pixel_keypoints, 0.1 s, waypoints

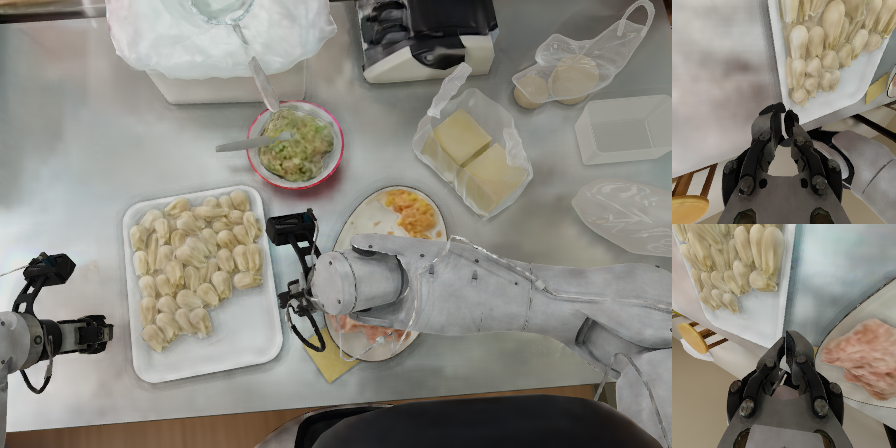R -69 121 933, -42 21 88, 87 -16 46, 0. L -365 173 919, 36 10 93, 93 -16 -34, 0. Camera 1005, 0 -30 -95

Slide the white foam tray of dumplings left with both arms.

R484601501450615502461611501 L210676506277666505267668505
